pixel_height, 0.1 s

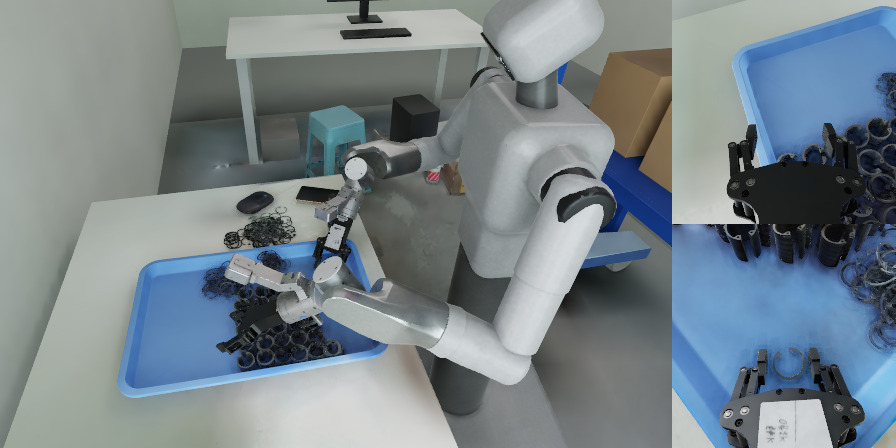R -23 794 838, -34 71 -62, -87 0 49, 43. L -199 695 554, -82 56 8, 13 4 99, 70. Camera 815, 0 62 79, 100 0 0

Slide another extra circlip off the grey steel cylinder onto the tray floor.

R326257045500500500505
